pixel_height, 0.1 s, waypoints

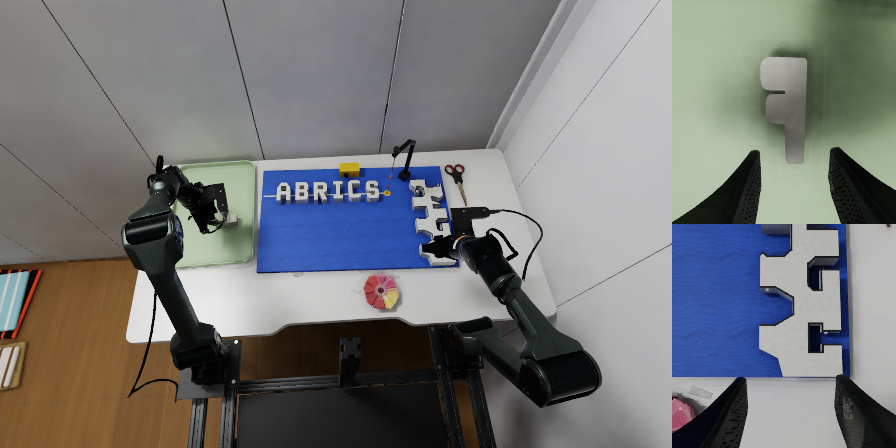R 286 883 418, -3 87 49, 100 0 6, 50. L -365 991 557, 22 97 8, 26 2 -97, 36. Camera 1057, 0 88 47, 100 0 0

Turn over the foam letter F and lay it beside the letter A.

R447243174500500500499 L214218065499503498499
